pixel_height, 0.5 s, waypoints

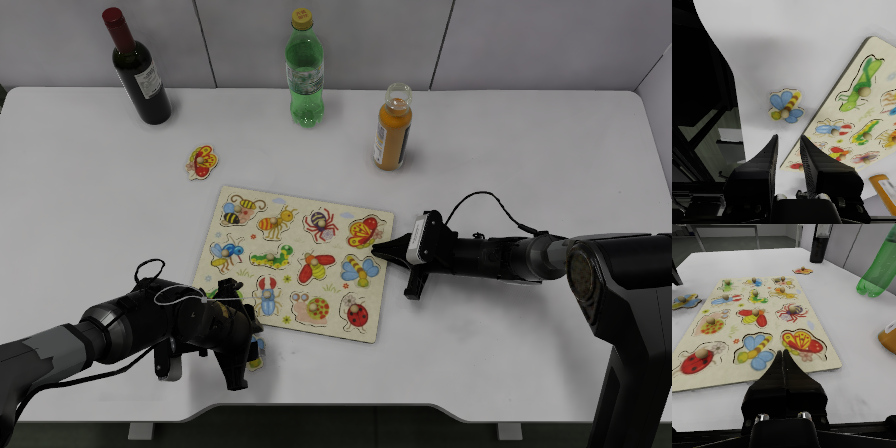R 81 830 352, -85 46 25, 28 0 96, 0. L -109 792 196, 30 95 7, -16 -3 99, 27. Camera 847, 1 90 43, 100 -1 0

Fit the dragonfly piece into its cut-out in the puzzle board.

R382254011498501496500 L243347050499486497501
